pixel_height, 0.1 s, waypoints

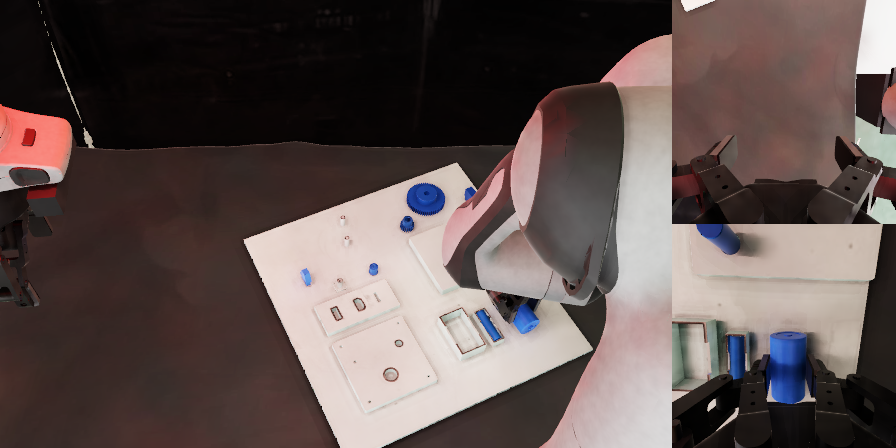R 263 924 535, 0 100 0, 89 0 45, 30. L -324 672 440, 3 100 -3, 9 -3 -100, 85. Camera 961, 0 81 59, 100 0 0

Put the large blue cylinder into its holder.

R521306039500500500470
